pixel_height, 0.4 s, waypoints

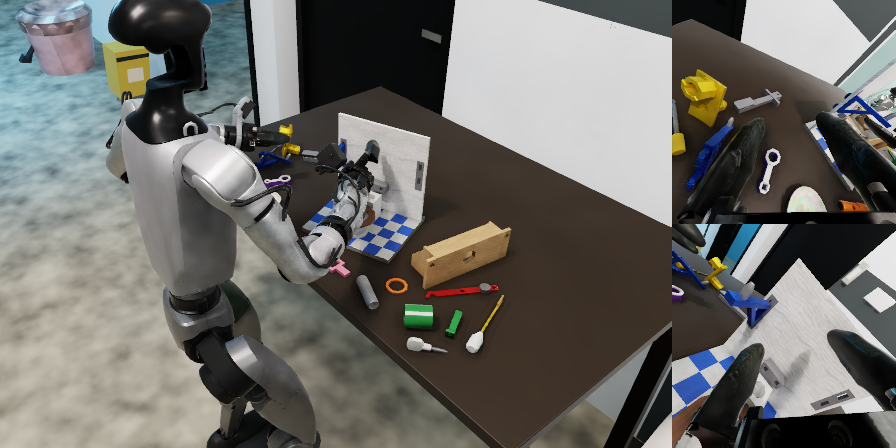R 54 631 1060, 16 5 99, 57 -82 -5, 71. L -130 672 1217, 92 25 30, 39 -50 -77, 56. Camera 783, 0 60 80, 100 0 0

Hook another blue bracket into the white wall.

R362160152 L255143072540512549501
